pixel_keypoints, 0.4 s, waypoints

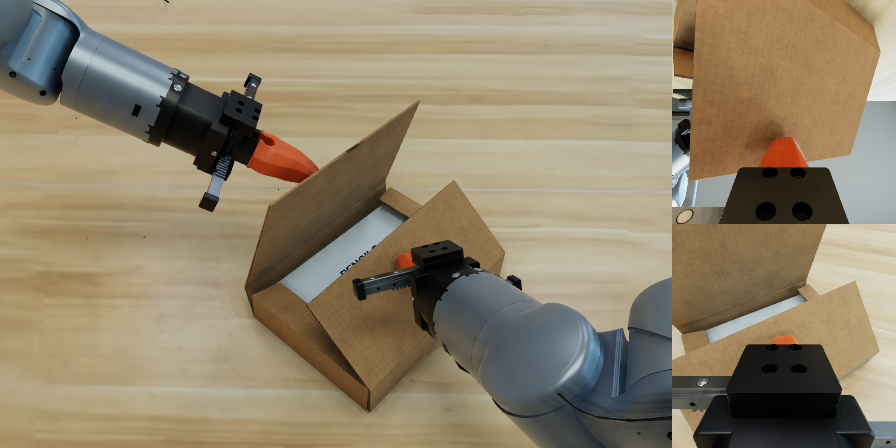R 66 35 561, -25 -23 94, 96 -22 20, 0. L -25 -46 544, 88 38 29, 8 -72 69, 0. Camera 521, -1 -69 -72

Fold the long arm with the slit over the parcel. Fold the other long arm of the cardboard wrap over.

R612634545550569536570561536 L355348492482424492480447492
